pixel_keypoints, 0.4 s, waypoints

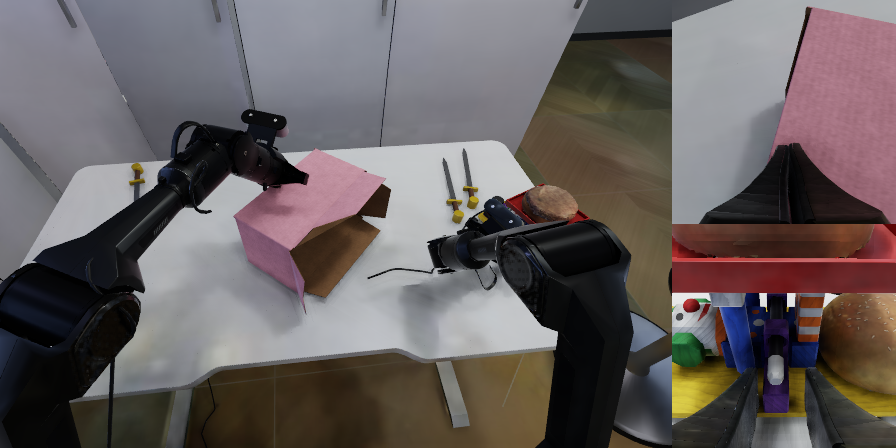R 375 34 729, 83 -8 55, 46 66 -59, 25. L -102 -94 676, 22 4 97, 94 26 -22, 0. Camera 607, 0 -65 -76

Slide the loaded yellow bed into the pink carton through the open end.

R646533511669511515687535511
